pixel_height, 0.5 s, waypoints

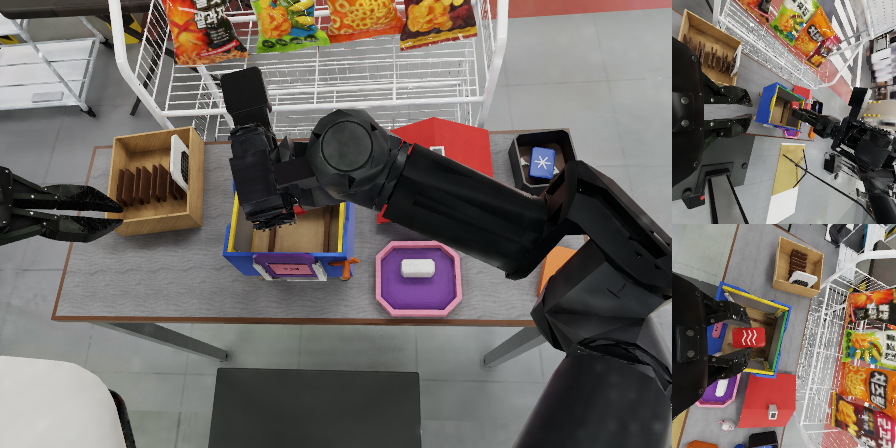R -146 639 307, -8 93 36, 97 0 22, 41. L -370 555 250, 68 71 16, 23 0 -97, 18. Camera 839, -11 92 37, 99 12 0

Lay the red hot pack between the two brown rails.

R295215120500500500459 L113216284500500500501
